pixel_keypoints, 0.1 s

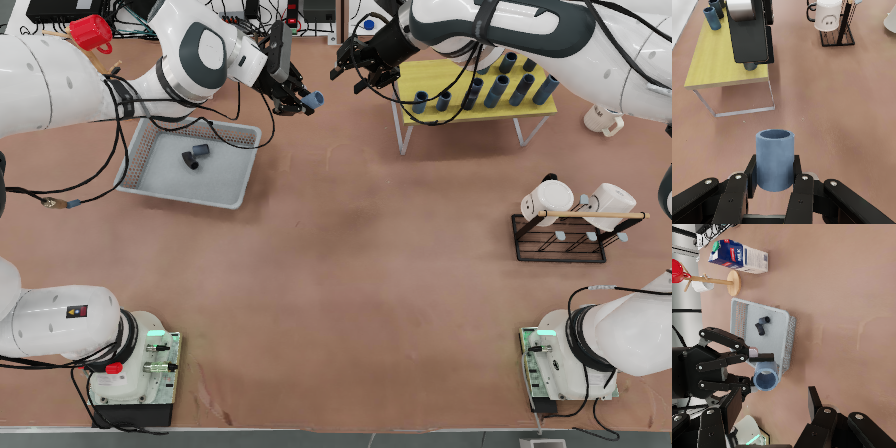R 20 -305 863, -67 29 68, 74 22 64, 65. L -64 -275 917, 67 26 70, -3 95 -32, 34. Camera 1046, -1 -36 -93

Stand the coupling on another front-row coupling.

R537253532483284529508308525 L439273508482317507482306496
